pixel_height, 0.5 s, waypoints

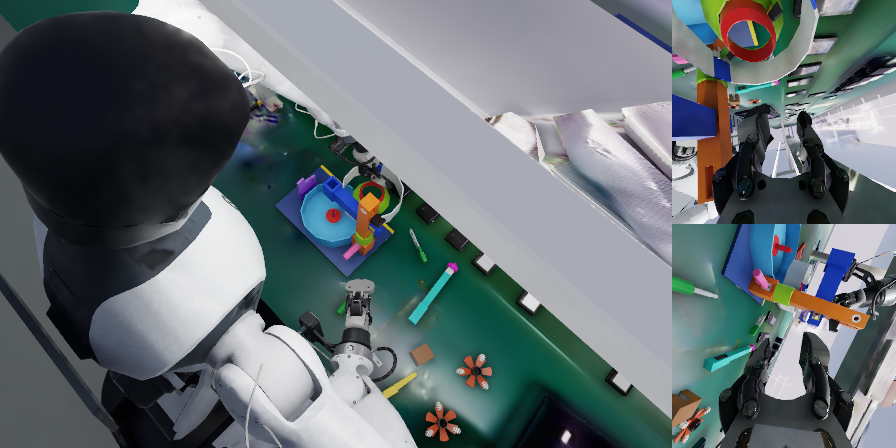R 56 969 211, 13 37 92, -17 -90 39, 42. L 124 924 460, 52 80 -29, 69 -19 70, 34. Camera 1131, 0 94 35, 100 0 0

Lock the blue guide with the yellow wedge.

R378349118439480488499 L391176207500500500499
